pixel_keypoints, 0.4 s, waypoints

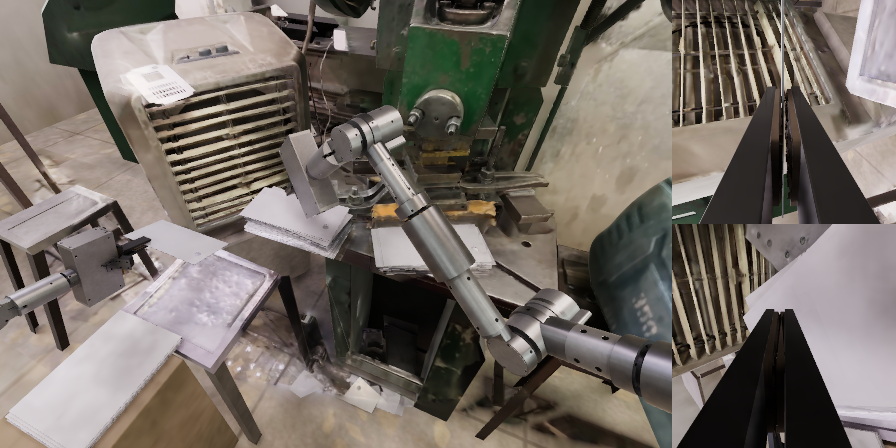R -99 -76 724, -38 13 91, 38 92 3, 0. L -476 46 791, 38 -39 84, -12 88 46, 1. Base. Head 0 42. Camera 544, 0 -74 -67

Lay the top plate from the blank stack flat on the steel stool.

R472429501455444501458456501 L289571591331547582331541589 B500500500
